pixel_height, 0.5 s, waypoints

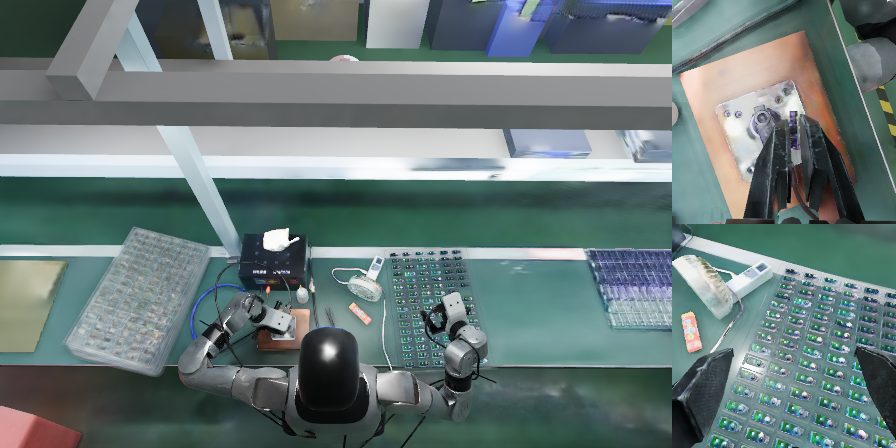R 288 1024 325, -29 60 74, 93 0 36, 82. L -149 1122 278, 47 86 -21, -35 -3 -94, 5. Camera 1186, 1 87 50, 100 -1 0

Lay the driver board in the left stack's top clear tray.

R436306162 L251318107502429511495
